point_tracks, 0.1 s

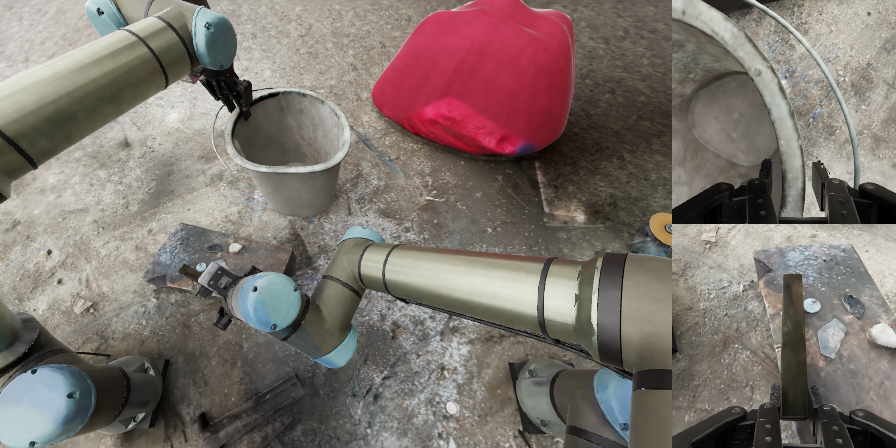R -232 160 640, -49 18 85, 45 -78 42, 24. L -244 -284 725, 13 50 86, -90 -31 31, 36. Camera 765, -1 -43 -90
0: (243.7, 297.6, 0.538)
1: (226.4, 304.3, 0.631)
2: (238.3, 287.0, 0.649)
10: (217.0, 66.1, 0.622)
11: (231.4, 110.1, 0.734)
12: (248.8, 114.2, 0.716)

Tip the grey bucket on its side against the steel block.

0: (243.6, 297.5, 0.538)
1: (229.7, 299.5, 0.636)
2: (235.1, 291.5, 0.645)
10: (222.3, 77.3, 0.645)
11: (235.3, 118.5, 0.756)
12: (252.3, 122.7, 0.738)
